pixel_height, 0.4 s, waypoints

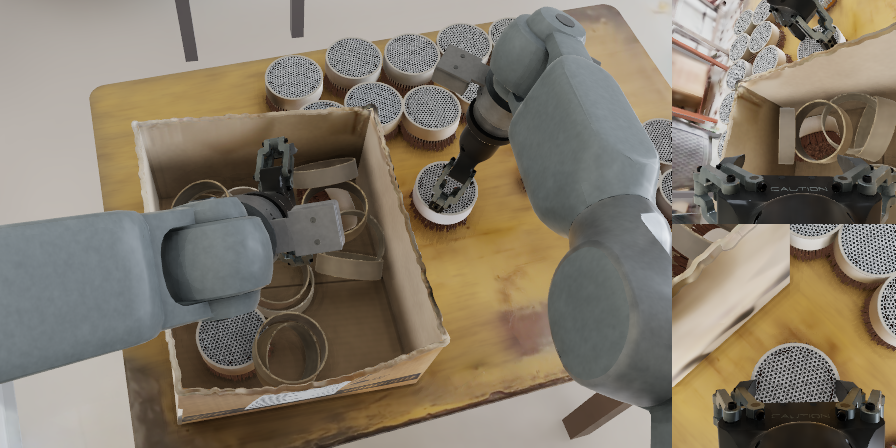R 201 806 542, -14 99 8, 49 0 87, 82. L 1 700 465, 24 68 69, 23 65 -72, 101. Camera 870, 5 86 51, 100 -6 0

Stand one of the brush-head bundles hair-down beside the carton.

R443195054500500500459 L303190171501500501501
